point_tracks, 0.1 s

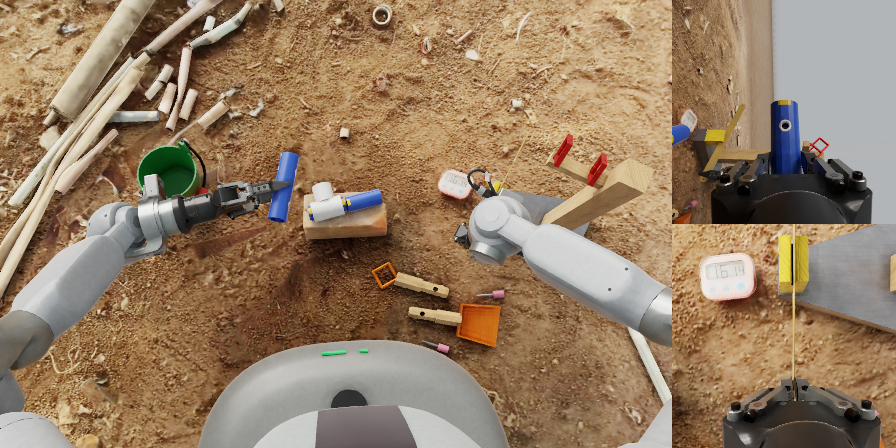R 280 48 1207, 6 14 99, 89 44 -12, 2. L -90 -63 1005, 97 -25 6, -1 -25 -97, 32. Camera 1255, 0 -26 -97
0: (480.2, 240.2, 1.088)
1: (465.0, 244.4, 1.208)
2: (474.6, 249.1, 1.206)
10: (216.8, 204.9, 0.999)
11: (282.7, 183.0, 0.980)
12: (285.5, 192.2, 1.030)

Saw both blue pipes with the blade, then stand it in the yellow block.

0: (480.3, 240.2, 1.088)
1: (465.4, 244.6, 1.208)
2: (474.2, 248.9, 1.206)
10: (215.9, 205.7, 1.001)
11: (282.7, 187.2, 0.999)
12: (283.8, 190.8, 1.018)
